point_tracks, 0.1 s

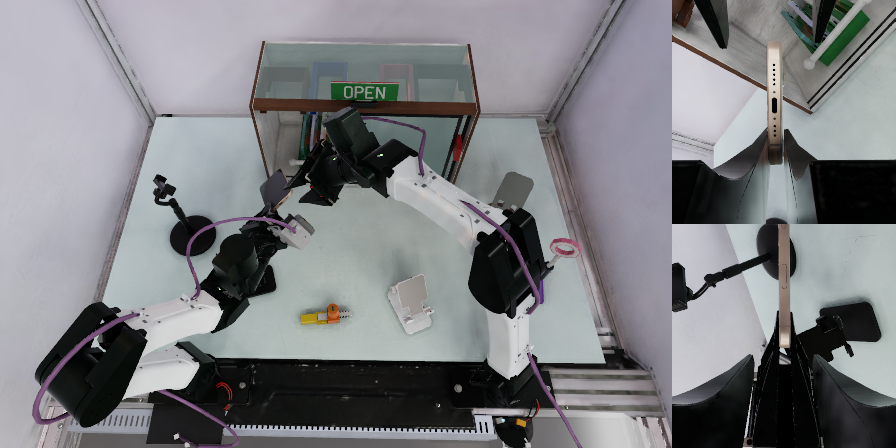R -79 -68 894, -65 5 76, 63 59 50, 40. L -137 -34 929, 33 -79 53, 62 60 50, 9. Camera 955, -2 -51 -86
0: (335.2, 183.6, 0.803)
1: (286.7, 181.3, 0.879)
2: (306.8, 199.8, 0.909)
10: (246.4, 254.7, 0.866)
11: (275.8, 212.2, 0.936)
12: (266.2, 203.7, 0.922)

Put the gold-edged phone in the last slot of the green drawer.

0: (335.2, 183.6, 0.803)
1: (286.8, 181.3, 0.879)
2: (306.8, 199.8, 0.909)
10: (246.7, 252.9, 0.864)
11: (275.0, 208.7, 0.930)
12: (268.3, 202.9, 0.920)
